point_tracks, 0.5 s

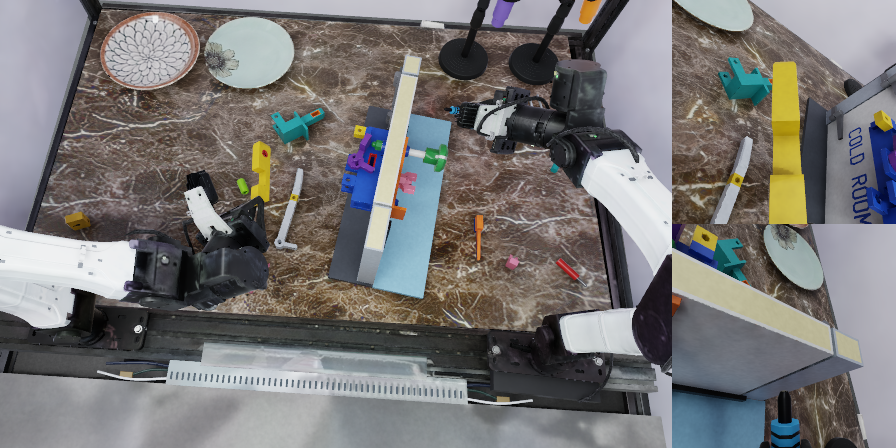R 213 -186 852, -73 -31 61, 17 -94 -28, 11. L -130 -30 821, 29 -67 69, 79 -23 -56, 16. Camera 926, 2 -39 -92
0: (533.8, 126.7, 0.779)
1: (462.0, 121.8, 0.856)
2: (466.5, 103.0, 0.847)
10: (221.7, 258.9, 0.738)
11: (262.7, 202.5, 0.811)
12: (246.9, 208.1, 0.831)

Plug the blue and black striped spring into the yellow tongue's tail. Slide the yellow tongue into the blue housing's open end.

0: (527.3, 140.2, 0.746)
1: (448.7, 127.5, 0.802)
2: (450.8, 115.3, 0.792)
10: (221.6, 288.8, 0.698)
11: (279.1, 232.0, 0.757)
12: (272.0, 233.7, 0.772)
